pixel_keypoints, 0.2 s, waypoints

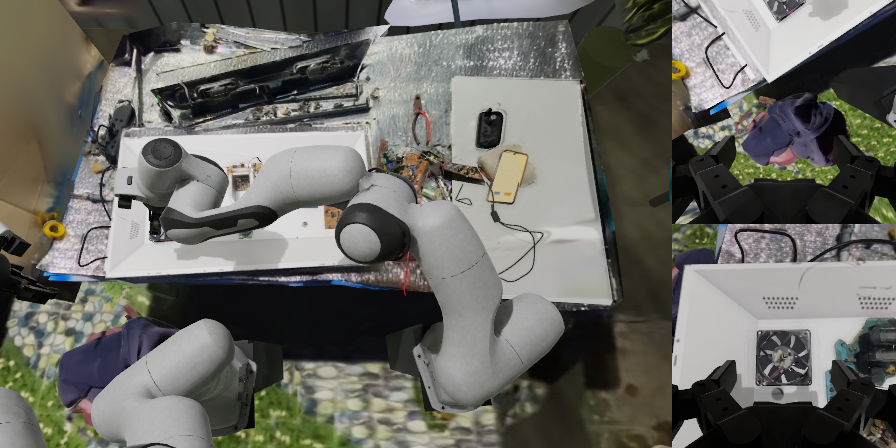R -471 -28 992, -43 33 84, -7 -94 33, 85. L -593 115 745, -3 29 96, 87 48 -12, 85. Camera 1059, 0 -32 -95

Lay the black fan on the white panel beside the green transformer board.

done
